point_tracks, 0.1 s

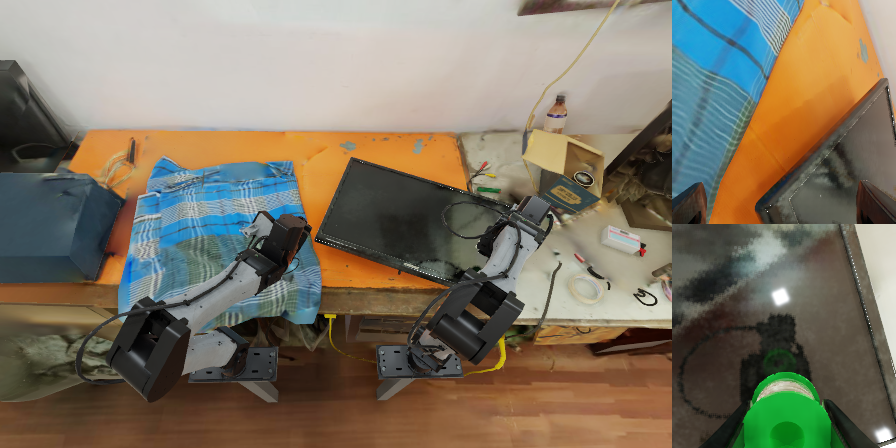R 411 74 914, 22 23 95, 81 50 -31, 33. L -110 19 937, 11 -34 93, 52 -78 -35, 72. Camera 940, 2 -53 -85
0: (505.9, 244.7, 0.801)
1: (485.5, 247.4, 0.922)
2: (505.1, 258.2, 0.906)
10: (283.4, 249.7, 0.825)
11: (303.0, 217.3, 0.921)
12: (286.5, 244.4, 0.953)

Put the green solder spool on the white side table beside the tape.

0: (520.8, 250.5, 0.793)
1: (502.8, 251.7, 0.914)
2: (520.0, 262.8, 0.897)
10: (288.0, 253.7, 0.826)
11: (306.5, 218.8, 0.918)
12: (292.1, 246.5, 0.955)
